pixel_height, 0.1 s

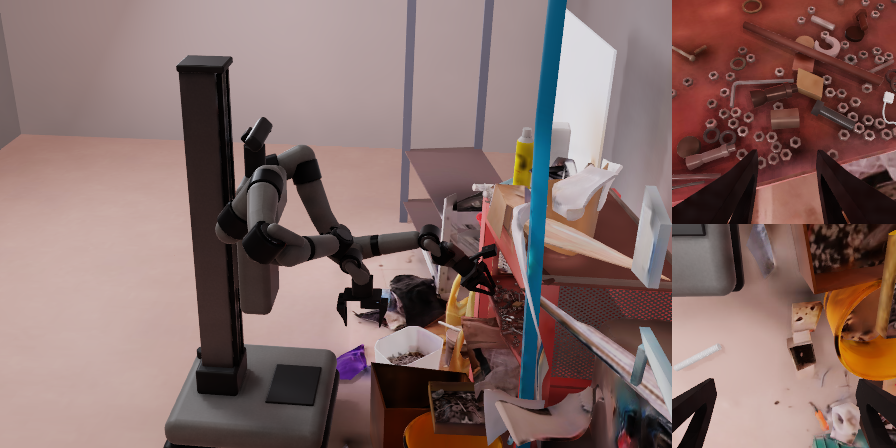R 74 1227 1949, 3 100 -2, 99 -3 -12, 89. L 460 1238 2152, 76 62 -17, -22 1 -98, 37. Camera 1273, 0 43 90, 100 0 0

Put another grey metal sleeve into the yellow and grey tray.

L494289037499502499501
